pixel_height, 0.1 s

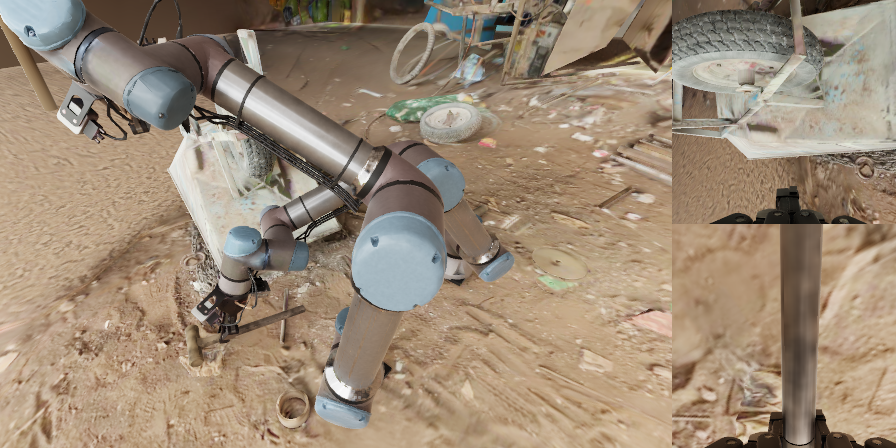R -299 739 525, -31 94 -14, 42 0 -91, 23. L -382 205 659, -21 61 77, 29 79 -54, 1. Camera 874, 0 59 81, 100 1 0

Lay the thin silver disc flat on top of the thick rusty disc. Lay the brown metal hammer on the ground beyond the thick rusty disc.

R190376109500487500477 L145114668500500500499
